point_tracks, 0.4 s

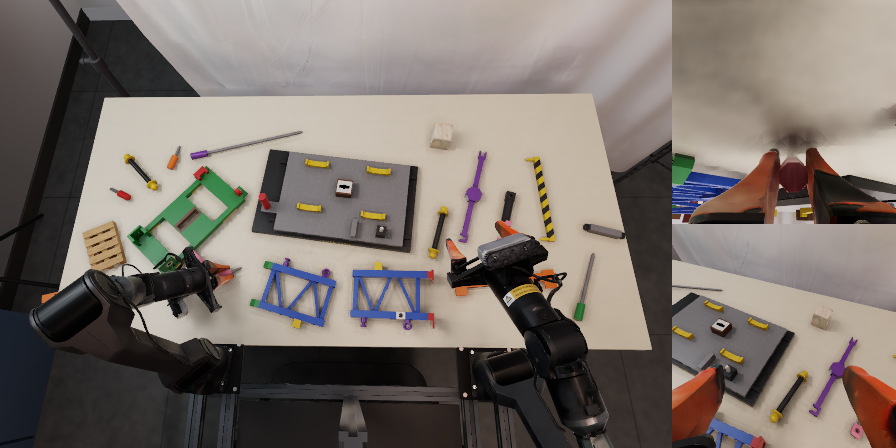R 248 25 715, -21 -63 75, 96 -29 3, 91. L -267 122 985, 58 -5 82, -50 -81 30, 16. Camera 980, -3 -33 -94
0: (513.9, 289.0, 0.625)
1: (447.1, 247.2, 0.713)
2: (506.7, 228.9, 0.717)
10: (181.8, 282.9, 0.887)
11: (222.6, 268.2, 0.990)
12: (228.7, 280.7, 0.979)

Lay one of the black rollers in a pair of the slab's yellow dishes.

0: (514.0, 289.1, 0.625)
1: (447.2, 247.2, 0.713)
2: (506.6, 229.0, 0.717)
10: (181.8, 282.9, 0.887)
11: (221.5, 265.9, 0.992)
12: (229.9, 283.0, 0.977)
